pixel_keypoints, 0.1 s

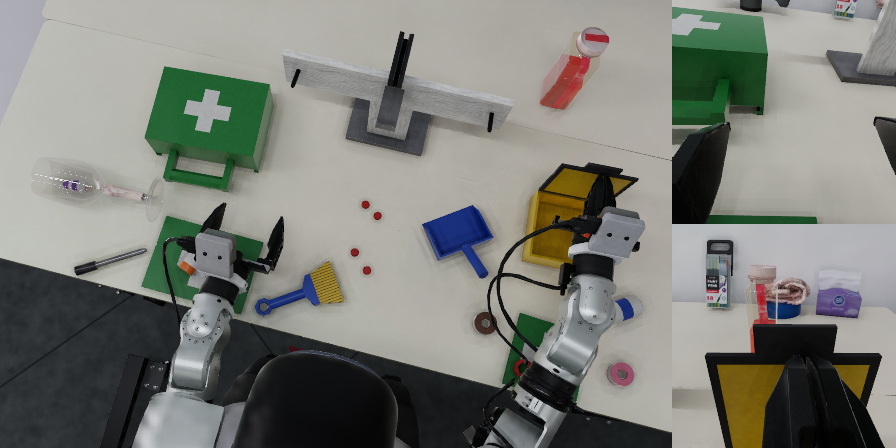R 346 -53 841, 21 -94 26, 98 21 -5, 0. L -119 -8 909, 31 -85 42, 95 24 -22, 82. Camera 940, 0 -26 -97

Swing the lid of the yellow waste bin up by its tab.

R754567498755432497770436497
